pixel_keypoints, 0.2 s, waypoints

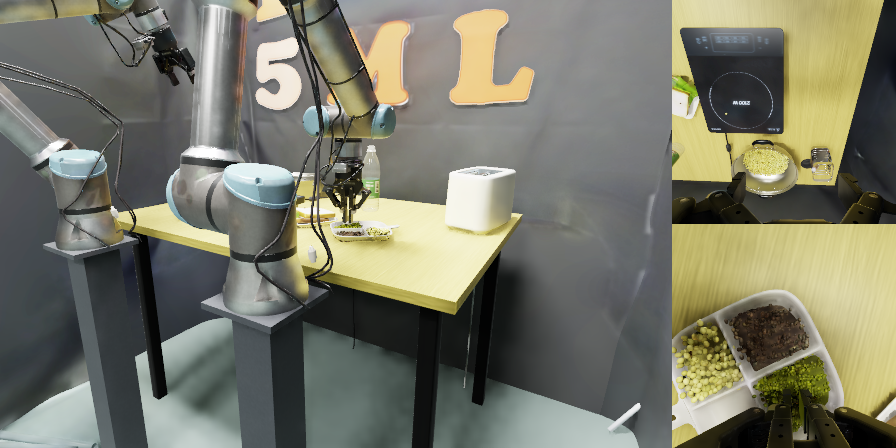R 35 -17 1127, 0 97 25, -95 -8 31, 11. L -480 -448 1259, 28 74 61, -84 -11 52, 88. Camera 311, 0 -97 -25

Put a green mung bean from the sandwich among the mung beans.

R510418501513481504506480501
